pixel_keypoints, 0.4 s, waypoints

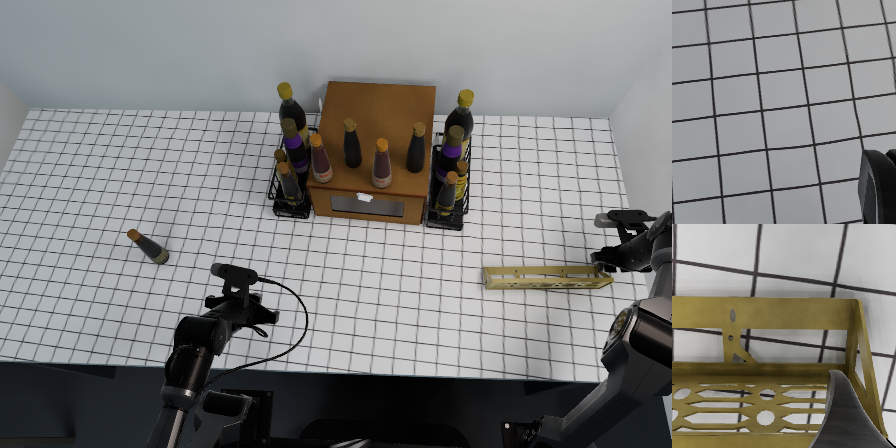R 608 92 950, 9 35 93, 100 -1 -10, 40. L -164 154 891, 21 -9 97, 96 19 -19, 0. Camera 1029, -10 -43 -90

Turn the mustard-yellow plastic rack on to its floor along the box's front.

R803540508761565506785565507 L395638500
